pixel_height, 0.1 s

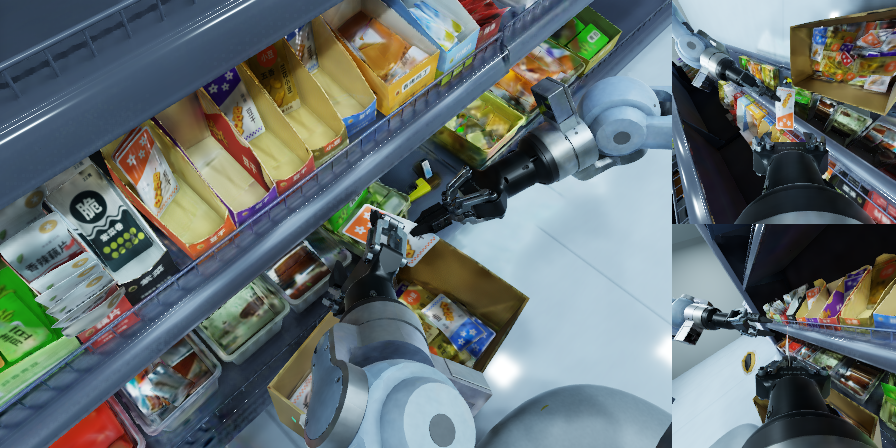R 98 596 363, -86 33 -38, -22 45 87, 5. L 24 540 318, -6 55 84, -51 70 -50, 76. Camera 1179, 0 85 53, 100 0 0

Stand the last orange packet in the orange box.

R412232583500500500495 L357236636499500501500
